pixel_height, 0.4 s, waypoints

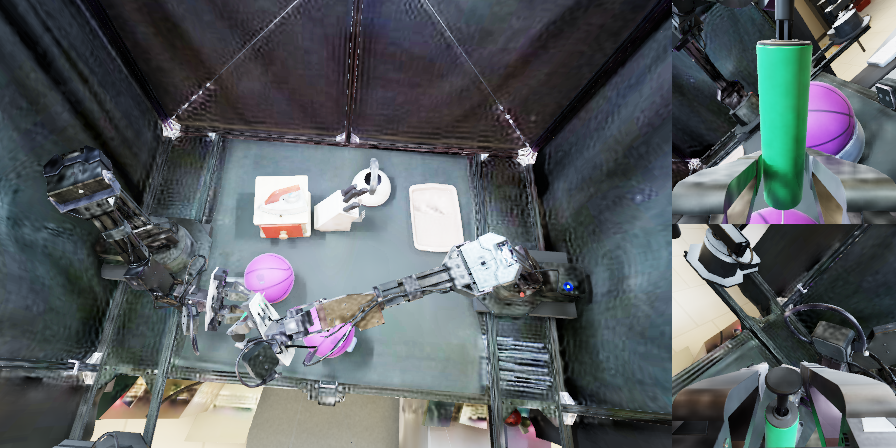R -187 783 78, -87 47 -15, -43 -58 69, 25. L -169 872 155, 98 10 -19, -21 65 -73, 24. Camera 1042, 2 92 39, 100 -2 0

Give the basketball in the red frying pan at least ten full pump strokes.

R240335255499498503475 L256307174499501499476
